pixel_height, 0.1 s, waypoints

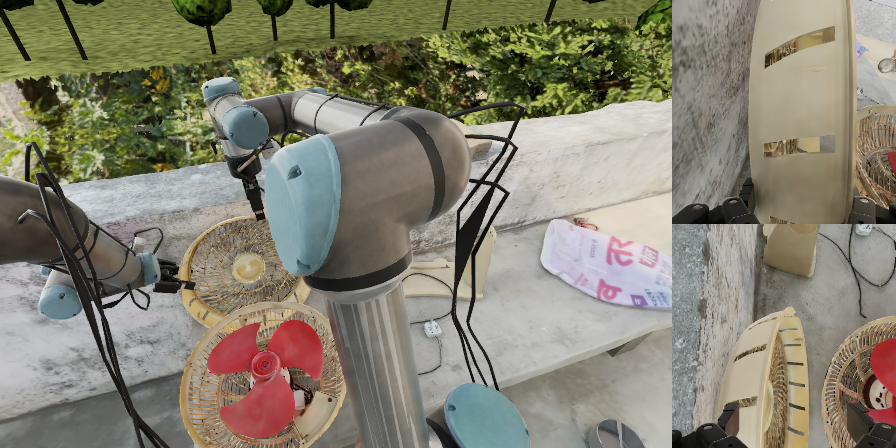R -203 533 683, 10 99 -2, 34 -6 -94, 88. L -415 733 617, 78 56 27, 46 -23 -86, 65. Camera 937, 0 65 76, 100 0 0

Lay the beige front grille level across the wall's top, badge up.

R259210404500502500500 L191282209507500503459
